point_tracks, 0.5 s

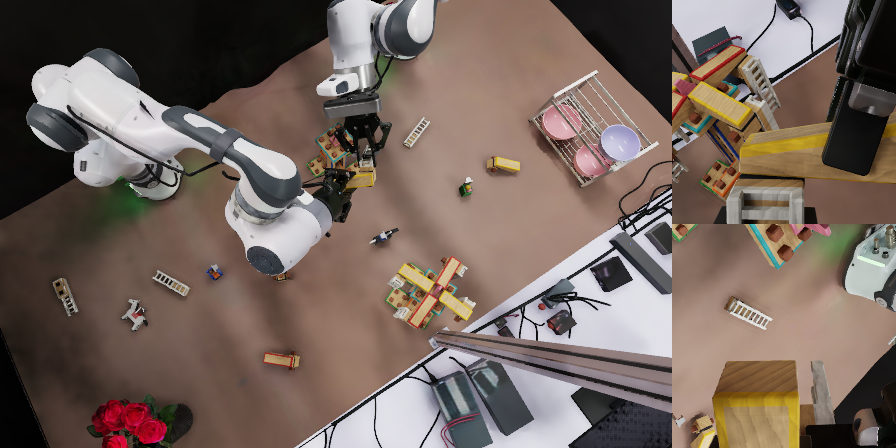R 36 -102 932, 46 -49 74, -15 -87 -48, 32. L 76 -153 941, 16 87 47, -96 4 26, 32. Camera 1329, 0 -23 -97
0: (327.0, 204.1, 0.843)
1: (352.1, 191.5, 0.945)
2: (349.3, 171.9, 0.920)
10: (360.5, 112.4, 0.885)
11: (356.8, 162.5, 0.948)
12: (377.6, 160.8, 0.934)

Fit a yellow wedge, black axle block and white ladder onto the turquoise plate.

0: (326.8, 205.8, 0.845)
1: (351.0, 187.7, 0.939)
2: (350.0, 180.1, 0.930)
10: (360.5, 111.1, 0.884)
11: (362.8, 160.8, 0.943)
12: (370.8, 160.2, 0.938)
